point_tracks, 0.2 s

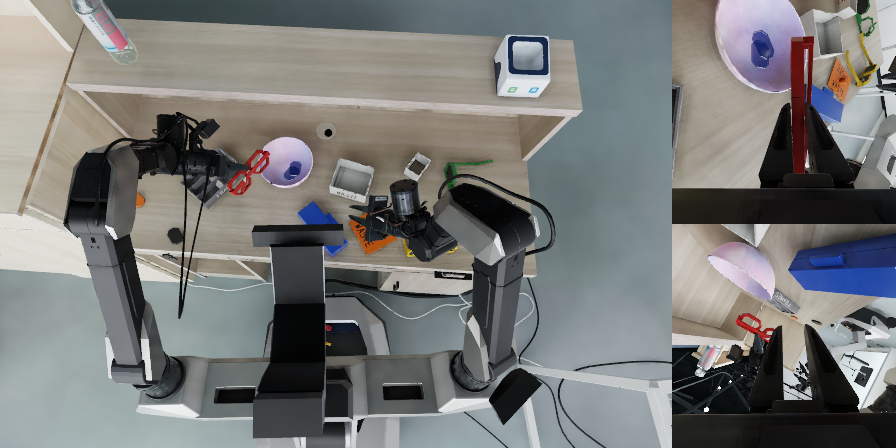R 46 -28 913, -67 -21 72, -10 98 20, 18. L -232 -141 930, 78 -2 62, 62 18 -76, 10. Camera 1002, -1 -30 -95
0: (393.3, 222.6, 0.827)
1: (355.8, 204.7, 0.909)
2: (354.2, 220.0, 0.916)
10: (192.7, 163.3, 0.855)
11: (244.7, 167.3, 0.918)
12: (239.5, 166.5, 0.941)

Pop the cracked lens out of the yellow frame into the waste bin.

0: (423.5, 220.2, 0.828)
1: (383.2, 206.6, 0.916)
2: (381.7, 225.8, 0.919)
10: (185.4, 166.8, 0.861)
11: (233.7, 169.9, 0.942)
12: (229.4, 168.0, 0.955)
